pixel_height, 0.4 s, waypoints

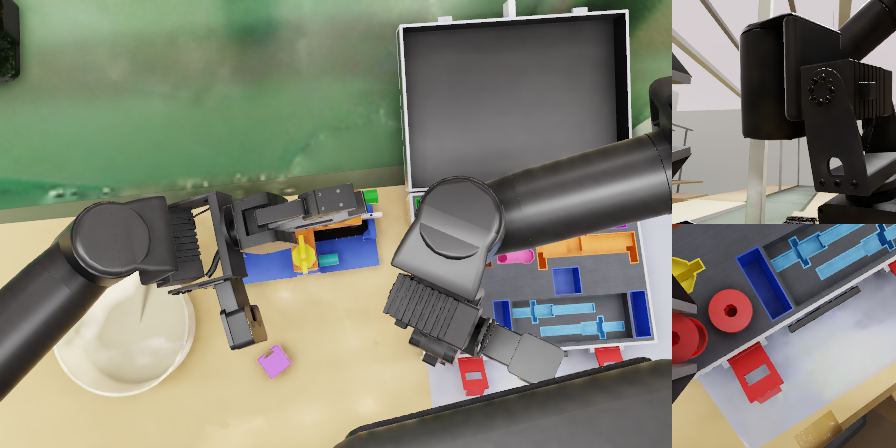R 148 819 -16, 23 97 -13, -44 -2 -90, 35. L 14 652 126, 94 -26 21, 26 97 6, 43. Camera 904, 0 99 15, 100 0 0

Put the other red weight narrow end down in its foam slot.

R449334073500499500465 L349202252500500500499
